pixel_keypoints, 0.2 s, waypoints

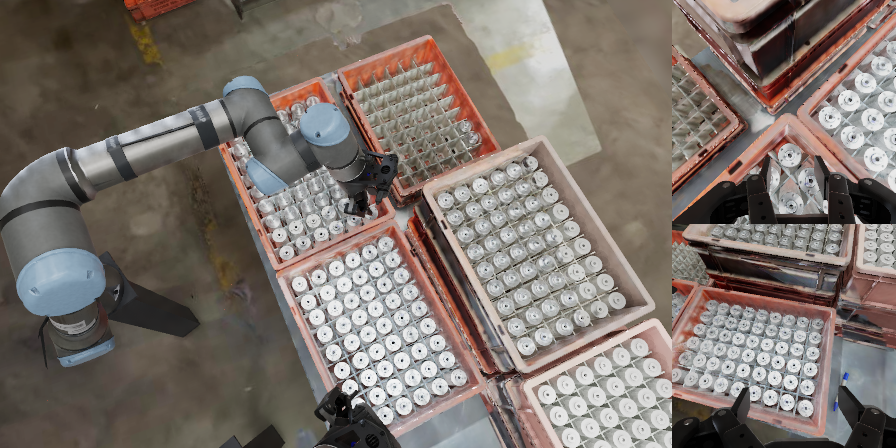R 60 319 786, 39 -7 92, 63 74 -21, 88. L 77 -50 1059, 32 39 86, -31 90 -29, 47. Camera 1265, 0 -30 -95

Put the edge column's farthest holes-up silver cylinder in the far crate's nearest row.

L519430506530486507538452505
